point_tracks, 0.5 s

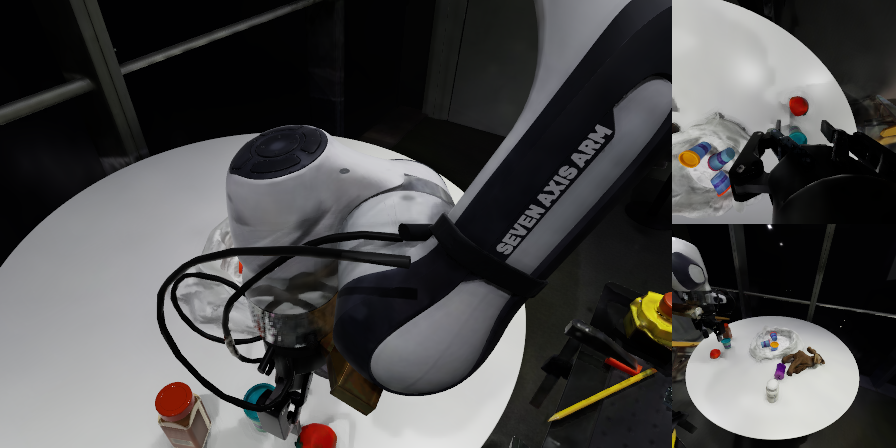R -33 211 516, 2 77 64, -43 59 -69, 73. Camera 608, 0 -76 -65
0: (300.5, 340.2, 0.439)
1: (325.6, 367.7, 0.548)
2: (288.6, 435.1, 0.484)

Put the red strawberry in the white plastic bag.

0: (313.0, 366.0, 0.442)
1: (334.9, 387.7, 0.551)
2: (295.7, 454.9, 0.490)
